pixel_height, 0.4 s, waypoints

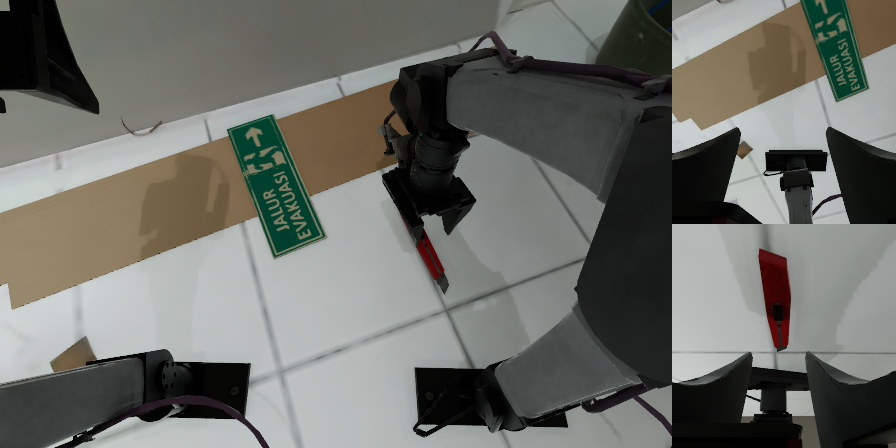R 149 489 178, 6 98 -17, 94 0 35, 54. L -274 226 215, 2 88 48, 100 -1 -2, 87. Camera 553, -1 93 36, 100 1 0

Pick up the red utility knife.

R423241015499500500501
